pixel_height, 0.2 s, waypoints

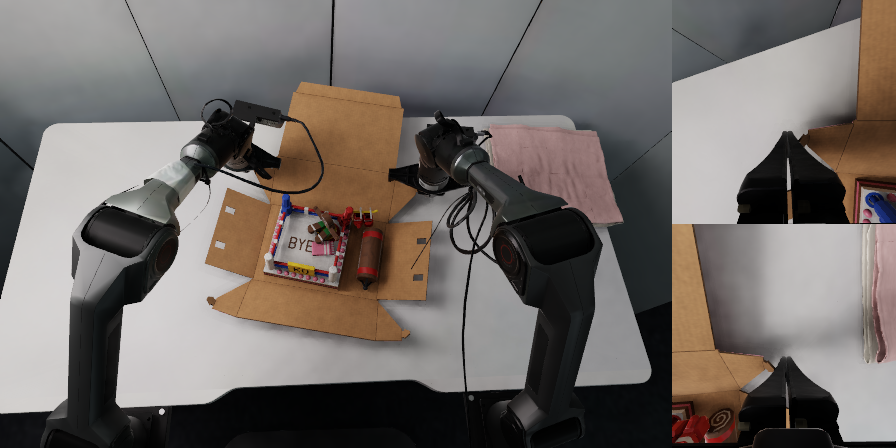R 217 805 437, 16 98 13, 98 -13 -16, 0. L -166 806 499, -8 93 35, 98 14 -15, 0. Camera 859, 3 91 41, 100 -3 0

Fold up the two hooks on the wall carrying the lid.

R425189058501500501500 L246161057502499499500
